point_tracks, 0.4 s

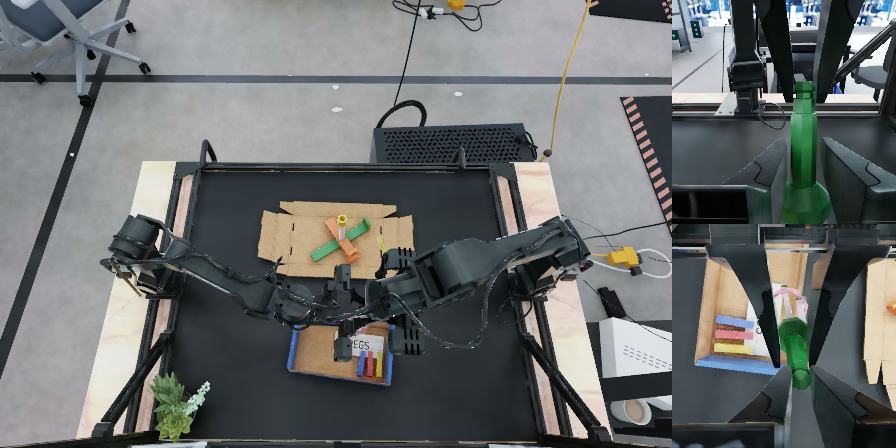R 102 166 783, -31 40 86, 0 -91 42, 10. L 86 182 817, 99 7 15, 0 91 -42, 18. Camera 1025, 0 -42 -91
0: (417.9, 293.5, 0.680)
1: (388.7, 316.5, 0.777)
2: (387.9, 301.2, 0.790)
10: (319.8, 311.3, 0.799)
11: (378.7, 322.8, 0.809)
12: (377.9, 304.1, 0.825)

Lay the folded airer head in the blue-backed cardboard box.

0: (418.0, 293.7, 0.680)
1: (389.0, 321.4, 0.773)
2: (387.7, 296.7, 0.793)
10: (319.8, 311.0, 0.799)
11: (378.5, 318.0, 0.813)
12: (378.1, 308.1, 0.821)
